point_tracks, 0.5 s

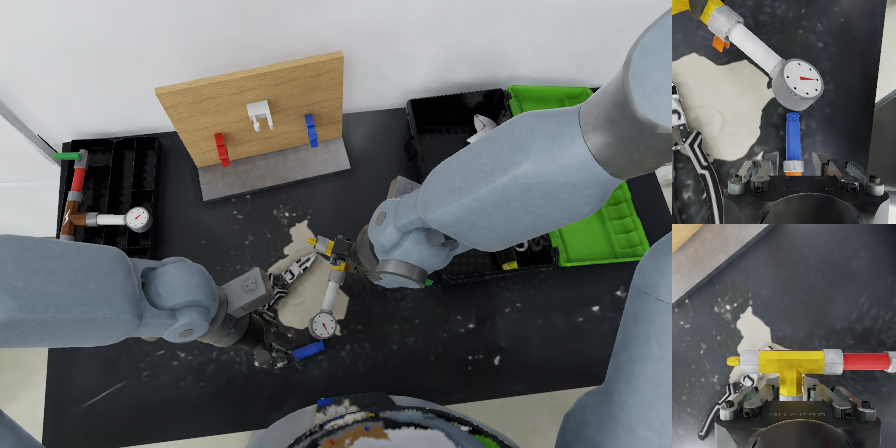R 9 70 876, -29 20 94, 91 37 20, 24. L -78 217 875, 40 42 81, 35 75 -56, 38. Camera 940, 0 -34 -94
0: (364.5, 254.8, 0.764)
1: (329.3, 260.2, 0.872)
2: (352.4, 269.2, 0.881)
10: (253.7, 333.0, 0.777)
11: (295.8, 365.6, 0.859)
12: (285.9, 335.6, 0.891)

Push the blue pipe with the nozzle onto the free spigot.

0: (364.4, 254.8, 0.764)
1: (335.7, 262.7, 0.874)
2: (346.2, 266.8, 0.878)
10: (259.9, 335.3, 0.793)
11: (300.9, 367.1, 0.874)
12: (290.8, 337.3, 0.907)
